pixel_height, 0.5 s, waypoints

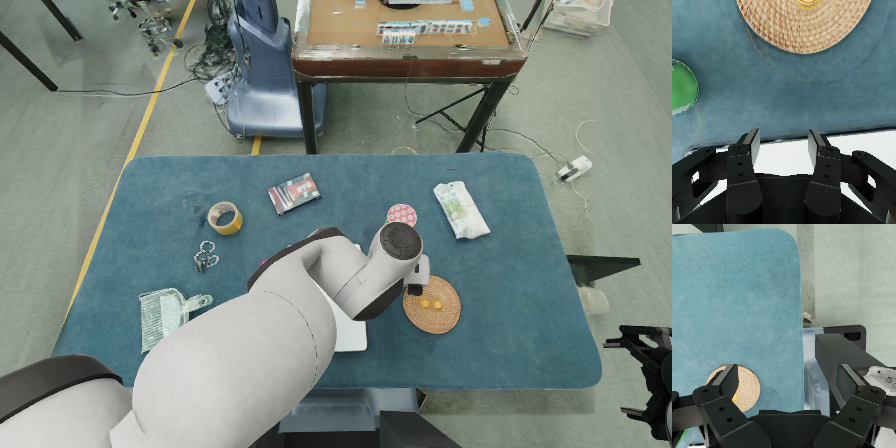R 443 544 -30, 1 100 0, -6 0 -100, 85. L 92 775 171, -1 100 0, -11 0 -99, 44. Camera 860, -2 91 40, 100 2 0

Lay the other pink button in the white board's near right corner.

L301266092500500499499
